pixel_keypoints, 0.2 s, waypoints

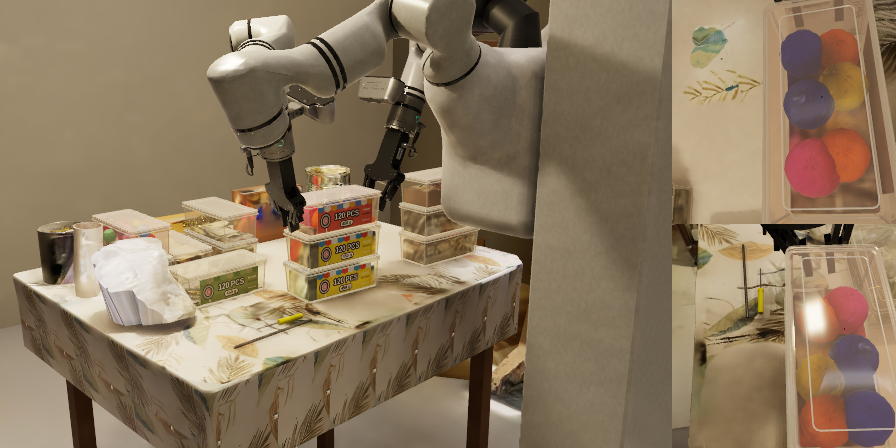R 72 -43 1323, -33 94 -1, -62 -20 76, 30. L -78 -5 1203, 10 80 59, 59 43 -68, 18. Camera 451, 0 -97 -26

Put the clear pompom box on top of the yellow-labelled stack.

R563349497550443496531436499 L439372488455472490445459487
